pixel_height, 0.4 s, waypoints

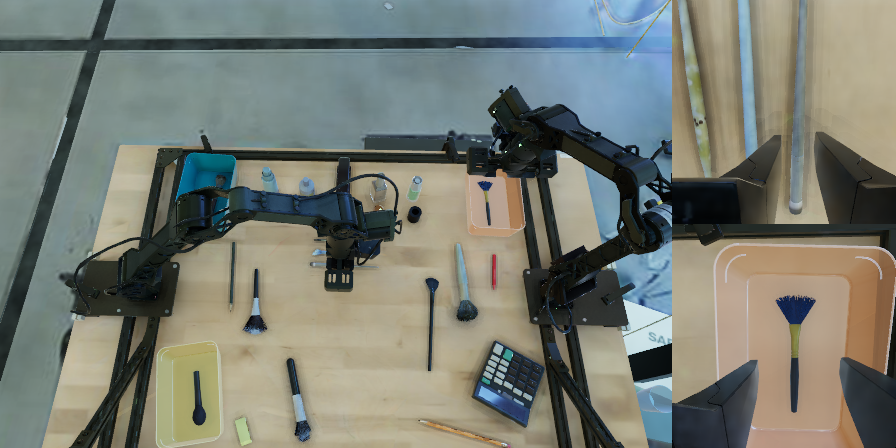R 376 930 547, 1 99 16, 100 0 -4, 43. L 5 1006 367, 0 100 0, -4 0 -100, 17. Camera 1046, 0 91 41, 100 0 0

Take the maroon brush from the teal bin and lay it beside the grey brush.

R500175116500500500501 L340252094500500500513
